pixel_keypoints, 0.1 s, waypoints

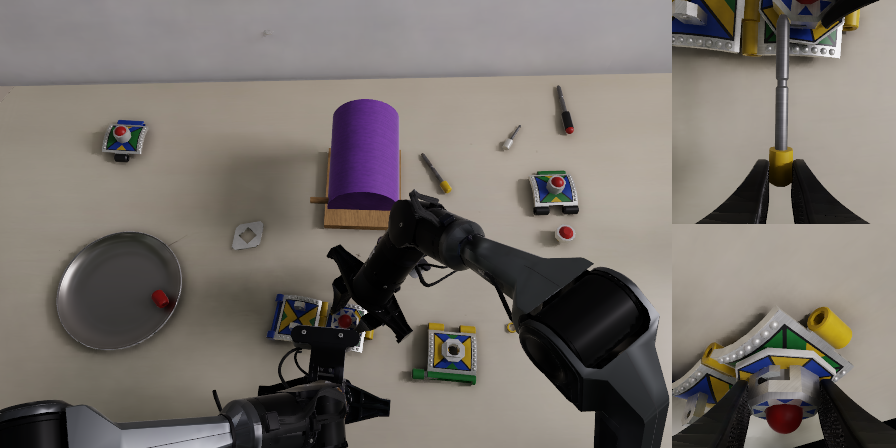R 20 141 844, -37 63 68, 61 72 -33, 39. L -13 234 773, 3 20 98, 99 10 -5, 12. Camera 872, -3 -43 -90

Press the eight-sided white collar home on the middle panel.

R548569501509631493518647508 L486767501498754501483751500
